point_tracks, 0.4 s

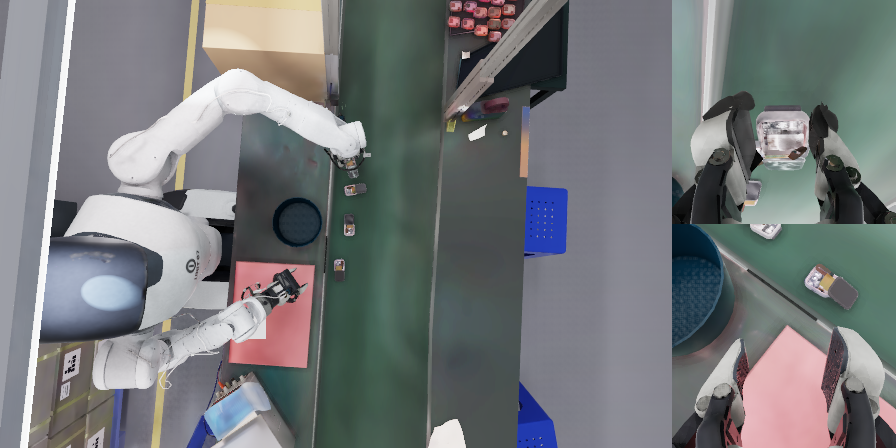R -119 176 1142, 67 -44 60, 57 82 -4, 57. L 45 -238 1238, 6 2 100, 96 -28 -5, 37. Camera 1281, 0 -5 -100
0: (271.6, 297.9, 1.070)
1: (293.3, 267.7, 1.143)
2: (306.5, 286.8, 1.140)
10: (347.9, 149.6, 1.118)
11: (356.3, 155.3, 1.236)
12: (341.1, 159.8, 1.239)

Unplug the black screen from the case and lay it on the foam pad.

0: (272.5, 294.6, 1.068)
1: (294.1, 264.2, 1.140)
2: (307.6, 283.2, 1.137)
10: (344.1, 156.9, 1.078)
11: (350.3, 164.2, 1.196)
12: (344.5, 164.7, 1.198)
